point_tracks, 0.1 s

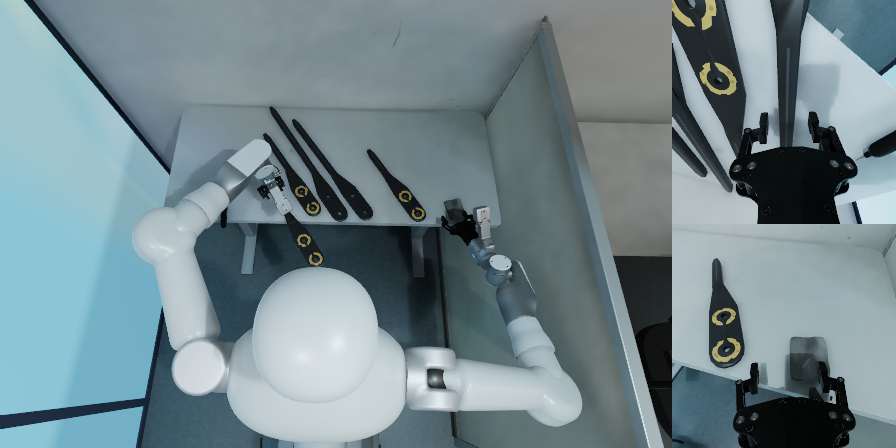R 405 -22 1260, -24 -63 74, 97 -23 12, 70. L -215 -111 1279, 2 26 97, -84 53 -13, 46. Camera 1202, 2 -38 -93
0: (473.4, 240.9, 1.171)
1: (442.8, 220.5, 1.255)
2: (467.4, 214.4, 1.265)
10: (266.9, 178.7, 1.163)
11: (265.4, 196.6, 1.275)
12: (281.9, 186.8, 1.283)

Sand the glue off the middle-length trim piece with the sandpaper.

0: (483.3, 242.1, 1.173)
1: (452.4, 221.4, 1.257)
2: (477.1, 215.6, 1.267)
10: (266.8, 178.7, 1.163)
11: (265.4, 196.7, 1.275)
12: (281.9, 186.8, 1.283)
